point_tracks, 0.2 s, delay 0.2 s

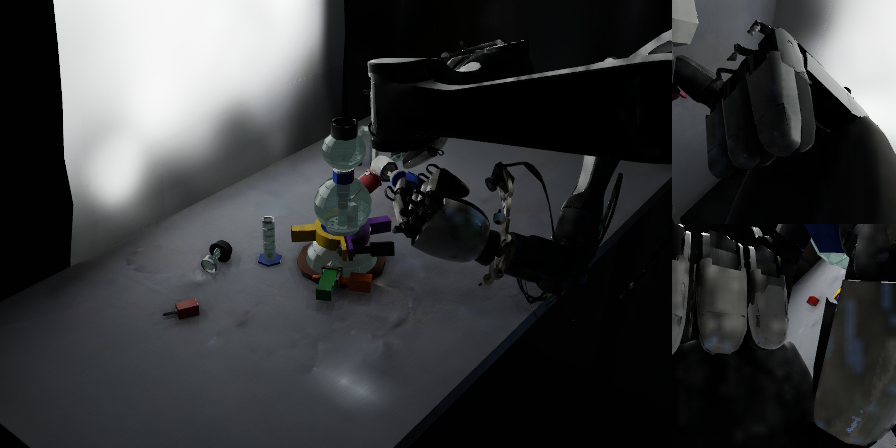R 109 -52 1254, -61 -18 77, 75 16 64, 15, tips 44 93 67, 45 52 72, 27 74 5, 40 74 -9, 51 73 -27. L 100 -96 1312, 14 73 67, -68 -42 60, 12, tips 36 -91 66, 35 -52 68, 12 -75 5, 24 -76 -10, 38 -77 -26. Camera 737, 0 -86 -51
0: (473.6, 201.0, 1.162)
1: (403.6, 185.2, 1.243)
2: (420.4, 189.7, 1.265)
3: (0.044, 0.093, 0.067)
4: (0.045, 0.052, 0.072)
5: (0.027, 0.074, 0.005)
6: (0.040, 0.074, -0.009)
7: (0.051, 0.073, -0.027)
10: (395.0, 93.5, 1.232)
11: (394.7, 155.8, 1.322)
12: (410.1, 163.8, 1.303)
13: (0.036, -0.091, 0.066)
14: (0.035, -0.052, 0.068)
15: (0.012, -0.075, 0.005)
16: (0.024, -0.076, -0.010)
17: (0.038, -0.077, -0.026)

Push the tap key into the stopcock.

0: (469.2, 198.0, 1.167)
1: (403.4, 183.6, 1.253)
2: (413.1, 186.3, 1.266)
3: (0.044, 0.094, 0.067)
10: (392.8, 92.3, 1.231)
11: (394.3, 155.0, 1.320)
12: (407.9, 162.0, 1.303)
